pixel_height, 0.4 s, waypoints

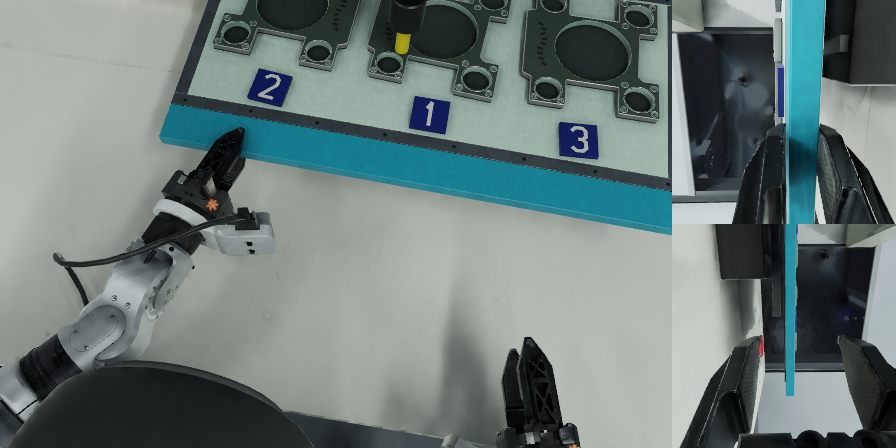R 167 567 116, -5 0 100, 0 -100 0, 46. L -101 569 338, 45 2 89, 0 100 -2, 14. Camera 682, 0 92 40, 100 0 0

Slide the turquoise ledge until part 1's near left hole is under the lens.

R522356115500500500501 L253137115501502500489
